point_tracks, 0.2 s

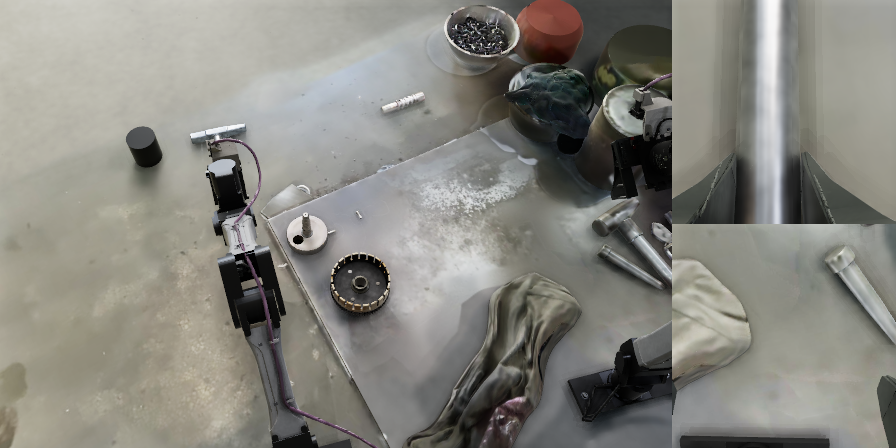R 548 -68 1103, -13 7 99, 97 -21 15, 87. L -265 -101 1469, -25 -53 81, 96 -20 17, 25. Camera 1219, 0 -51 -86
0: (682.7, 176.9, 0.985)
1: (610.2, 192.8, 1.096)
2: (662.7, 180.9, 1.111)
10: (232.4, 207.3, 1.372)
11: (235.9, 180.6, 1.473)
12: (217.4, 184.1, 1.465)

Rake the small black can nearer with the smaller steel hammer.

0: (682.7, 176.9, 0.985)
1: (610.2, 192.7, 1.095)
2: (662.7, 180.9, 1.111)
10: (229.6, 190.3, 1.385)
11: (226.2, 162.1, 1.477)
12: (218.1, 163.8, 1.473)
